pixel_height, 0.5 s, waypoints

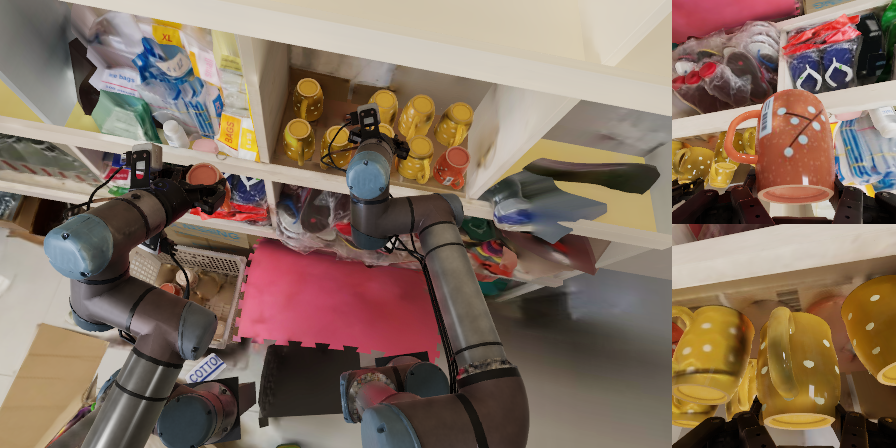R 172 799 533, 24 65 73, -95 0 31, 60. L -206 698 352, 31 64 70, -91 -1 41, 64. Camera 920, 7 94 35, 100 -7 0

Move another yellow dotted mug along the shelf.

R388117197500500500460 L207177222500500500459
